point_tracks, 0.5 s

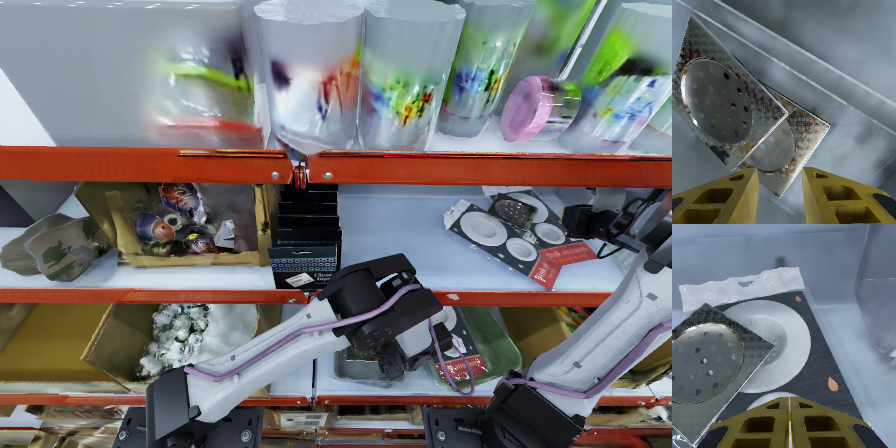R 519 -23 694, 0 -27 96, 100 2 0, 0. L 116 329 808, -17 32 93, 35 90 -25, 22. Camera 874, 2 -70 -72
0: (616.5, 229.2, 0.578)
1: (565.4, 213.6, 0.694)
2: (574.4, 213.8, 0.694)
10: (397.4, 354.2, 0.697)
11: (384.2, 359.4, 0.803)
12: (377.9, 343.0, 0.814)

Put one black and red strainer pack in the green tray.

0: (616.7, 231.5, 0.584)
1: (566.2, 216.1, 0.700)
2: (575.1, 216.5, 0.700)
10: (406.1, 354.4, 0.615)
11: (397.0, 357.8, 0.724)
12: (390.8, 338.7, 0.735)
